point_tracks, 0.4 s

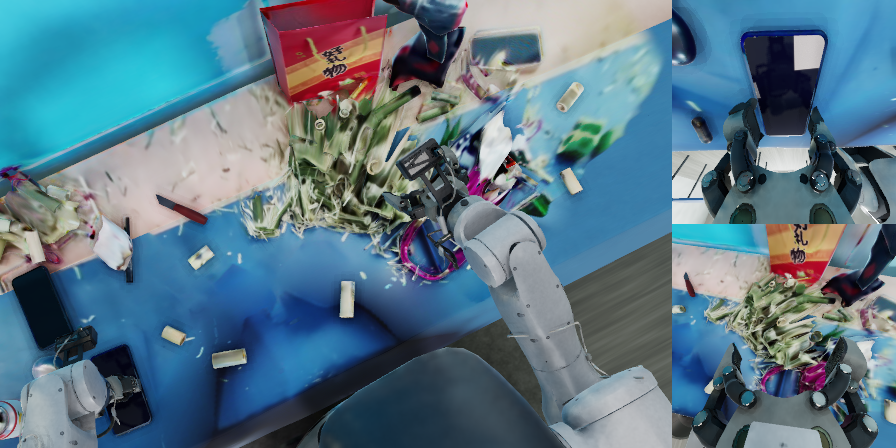R 132 -88 1135, -47 -50 72, 80 -58 12, 121. L -402 312 1215, 0 23 97, 93 -37 8, 64. Camera 1276, 0 -23 -97
0: (454.4, 207.0, 1.048)
1: (380.1, 196.7, 1.126)
2: (444.4, 150.2, 1.143)
10: (95.4, 393.6, 1.098)
11: (140.5, 383.5, 1.219)
12: (97.0, 401.3, 1.212)

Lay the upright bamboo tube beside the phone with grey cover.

10: (93.0, 393.4, 1.088)
11: (138.2, 382.8, 1.209)
12: (94.8, 400.8, 1.202)
